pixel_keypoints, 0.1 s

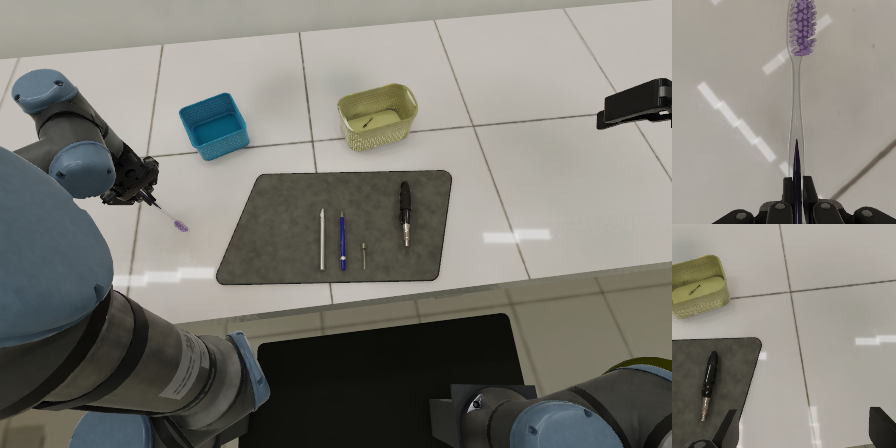R 366 -126 420, 1 -4 100, 100 0 -1, 87. L -424 -57 777, 0 44 90, -60 72 -35, 10. Camera 748, -1 -43 -90

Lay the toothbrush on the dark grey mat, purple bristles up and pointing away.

L318420484341476483345464482
